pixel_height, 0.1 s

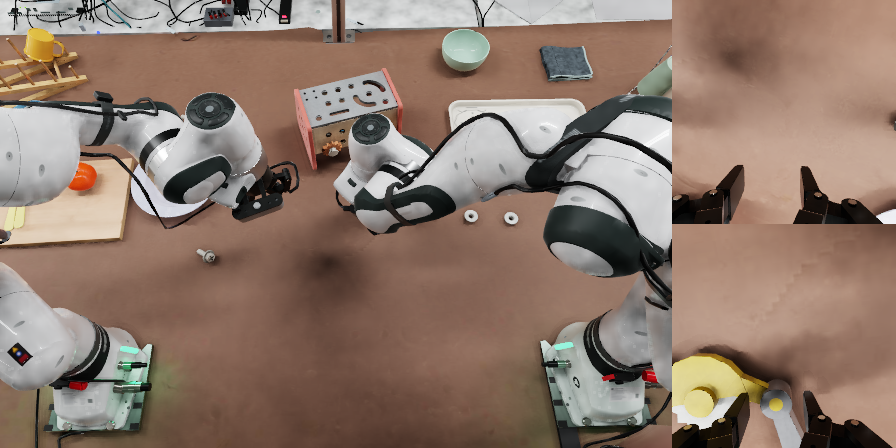R 75 1017 556, 7 99 10, -100 7 6, 49. L -167 878 487, 7 99 11, -95 10 -30, 49. Camera 1049, -2 90 44, 100 2 0

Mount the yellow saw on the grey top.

R375203032500500500459 L267202170500500500501
